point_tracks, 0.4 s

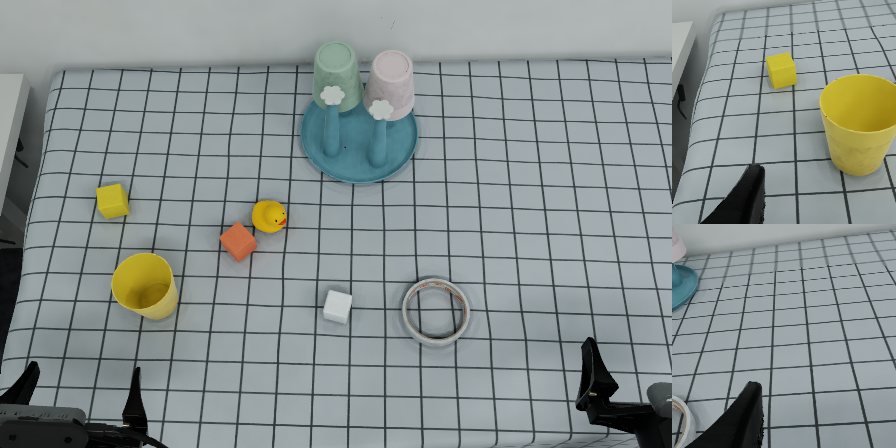R 326 140 689, 0 -73 69, 99 8 9, 100. L -267 164 677, -3 -68 74, 99 9 12, 100. Camera 845, 0 -41 -91
0: (679.0, 463.4, 0.607)
1: (584.7, 350.3, 0.684)
2: (690.1, 357.6, 0.694)
10: (50.4, 489.5, 0.589)
11: (142.4, 381.7, 0.684)
12: (25.4, 374.9, 0.670)

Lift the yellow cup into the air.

10: (51.2, 422.3, 0.579)
11: (153.0, 350.2, 0.691)
12: (41.2, 341.0, 0.687)
